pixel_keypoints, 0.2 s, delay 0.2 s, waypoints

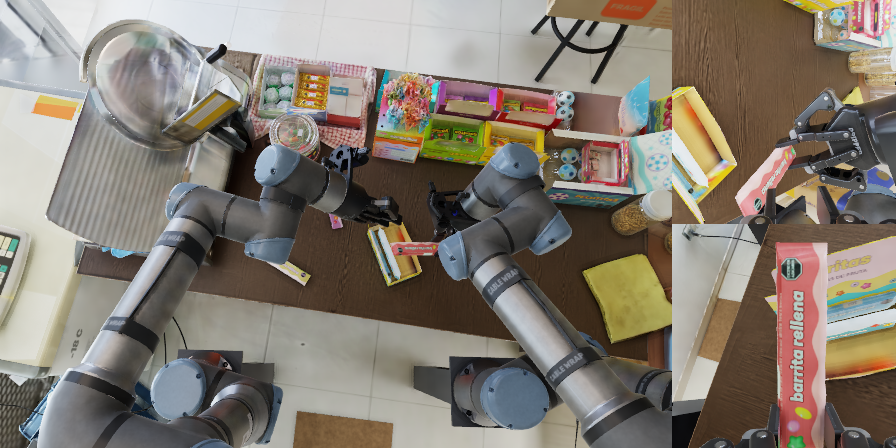R 233 53 1072, -29 54 79, -17 -84 51, 32. L 115 -8 974, 71 29 64, 69 -10 -72, 31. Camera 1203, -1 -28 -96

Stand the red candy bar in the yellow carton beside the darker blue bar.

R628492490596540493596529480 L515466500565492498544496502
